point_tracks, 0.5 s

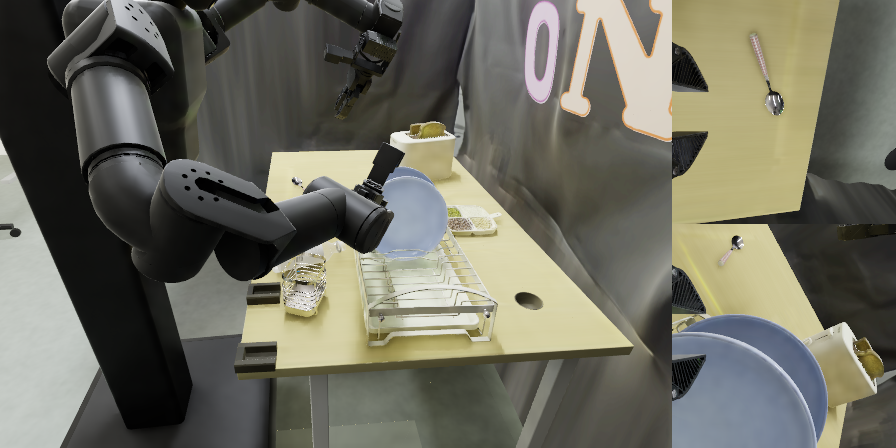R 84 -56 934, 13 -14 98, 88 47 -5, 32. L 11 -351 1239, -42 50 76, -4 -84 54, 32. Camera 614, 0 -87 -50
0: (368.9, 205.2, 0.816)
1: (361.7, 195.1, 0.935)
2: (381.3, 205.4, 0.933)
10: (357.1, 82.0, 1.148)
11: (339.0, 105.9, 1.253)
12: (339.7, 117.4, 1.225)

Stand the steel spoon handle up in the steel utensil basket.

0: (372.1, 198.6, 0.788)
1: (364.0, 188.8, 0.907)
2: (384.4, 199.5, 0.904)
10: (357.0, 82.0, 1.148)
11: (339.0, 105.8, 1.253)
12: (339.7, 117.6, 1.225)
